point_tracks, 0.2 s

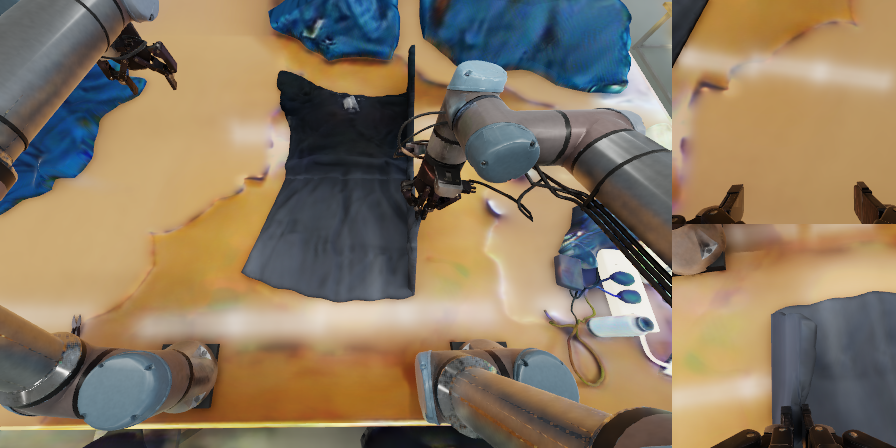R 201 -26 652, -5 63 78, -99 -14 5, 9. L -447 -334 680, 0 39 92, -98 16 -7, 87. Camera 759, 0 -39 -92
0: (437.4, 174.1, 0.559)
1: (426.7, 213.8, 0.651)
2: (414.4, 212.1, 0.652)
10: (121.4, 41.0, 0.569)
11: (133.8, 92.3, 0.676)
12: (178.3, 86.9, 0.684)

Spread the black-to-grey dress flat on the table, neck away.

0: (447.3, 175.0, 0.555)
1: (433.3, 213.4, 0.650)
2: (424.8, 212.3, 0.651)
10: (121.5, 41.1, 0.570)
11: (133.9, 92.3, 0.676)
12: (178.3, 86.9, 0.684)
